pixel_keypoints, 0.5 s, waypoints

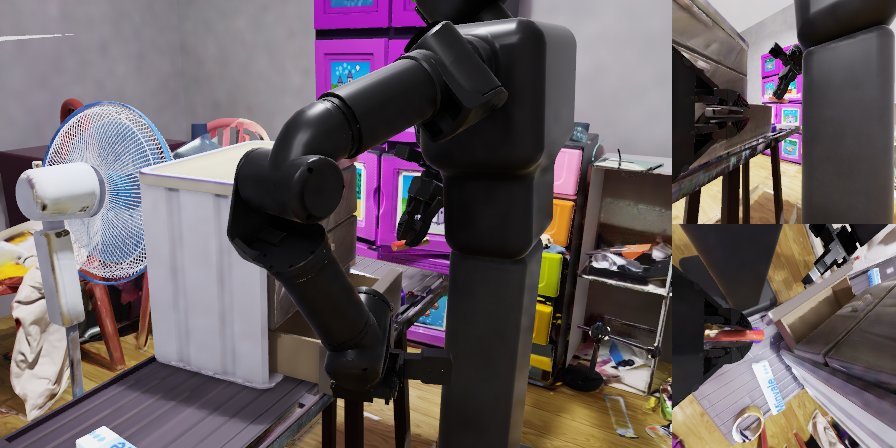R 160 35 1243, -40 91 3, -51 -25 82, 21. L 93 168 1035, 21 -28 94, -2 96 29, 12. Camera 540, 0 -96 -29

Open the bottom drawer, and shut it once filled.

R592451500573525507568522493 L577691472582650473582636476
